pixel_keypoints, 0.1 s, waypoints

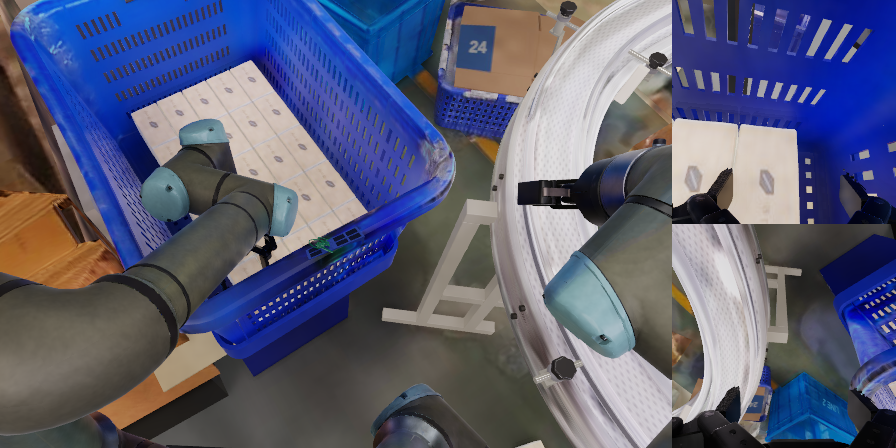R 298 -36 665, 0 -2 100, -100 -3 0, 88. L -175 113 984, 14 85 51, -81 40 -44, 87. Camera 987, 0 -48 -88

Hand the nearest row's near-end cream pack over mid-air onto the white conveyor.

L398512503388608503436571503
